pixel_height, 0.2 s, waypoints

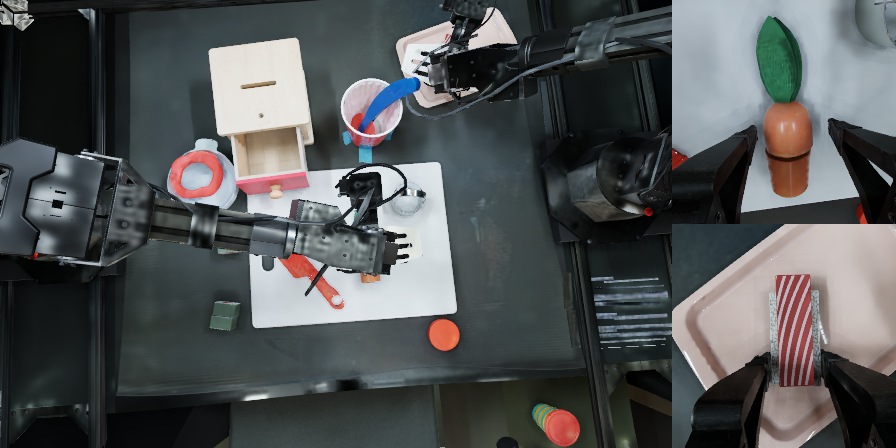R 201 685 378, 17 85 51, 96 -4 -27, 36. L 59 677 38, 9 99 9, 99 -10 10, 57. Camera 706, 0 99 13, 100 0 0

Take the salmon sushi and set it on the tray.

R444072018500501500518 L368251025500500502500
